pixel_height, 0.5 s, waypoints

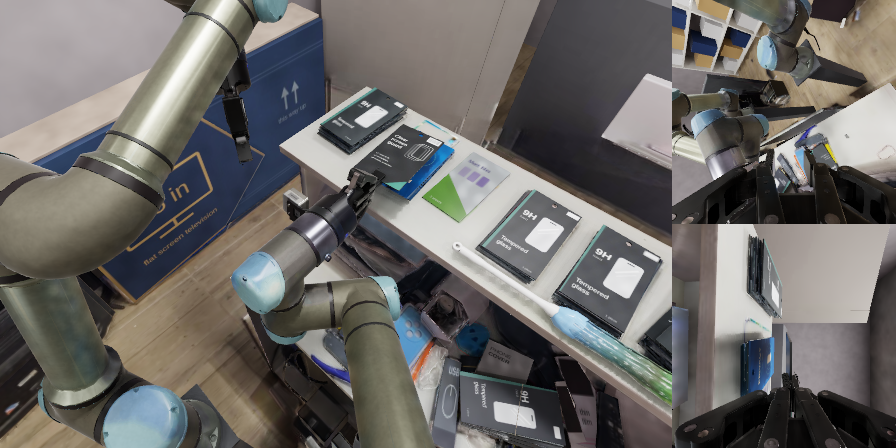R 73 512 476, 60 12 79, 8 -99 10, 3. L -165 477 503, 19 67 -71, -18 74 65, 35. Camera 913, 0 81 59, 100 0 0

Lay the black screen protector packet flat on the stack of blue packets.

R380176400498503501497 L242155436502499500501
